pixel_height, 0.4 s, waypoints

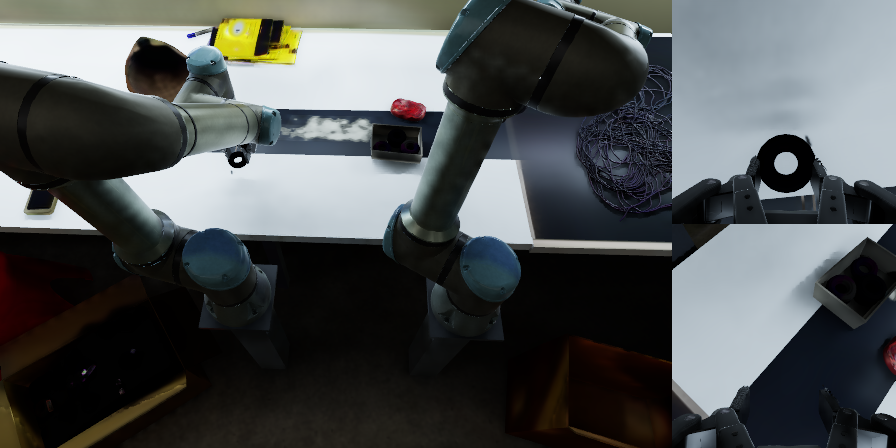R 387 844 804, -27 94 -21, -62 0 79, 63. L -275 918 730, 0 100 0, -99 0 16, 47. Camera 976, -2 87 49, 100 2 0

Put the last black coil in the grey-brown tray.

L311130072500545500459
